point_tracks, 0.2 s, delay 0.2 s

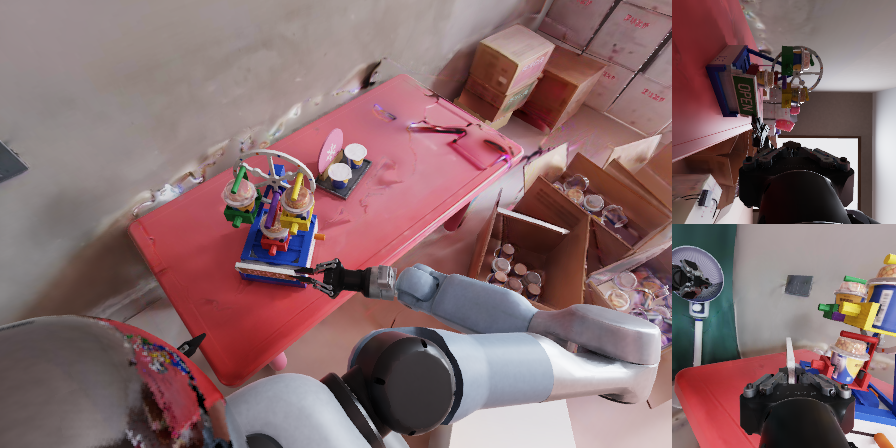R -104 120 850, -98 -7 20, 14 -92 36, 11. L -252 212 665, 70 -60 40, 0 -55 -83, 0. Camera 883, 0 -55 -83
0: (341.6, 279.3, 0.826)
1: (291.3, 280.4, 0.844)
2: (293.8, 267.8, 0.856)
10: (143.0, 387.4, 0.617)
11: (199.7, 335.8, 0.656)
12: (203.1, 338.8, 0.673)

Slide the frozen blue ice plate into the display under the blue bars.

0: (343.3, 280.2, 0.830)
1: (293.6, 278.8, 0.850)
2: (295.2, 270.7, 0.857)
10: (143.0, 387.3, 0.617)
11: (199.6, 335.8, 0.656)
12: (203.0, 338.8, 0.673)
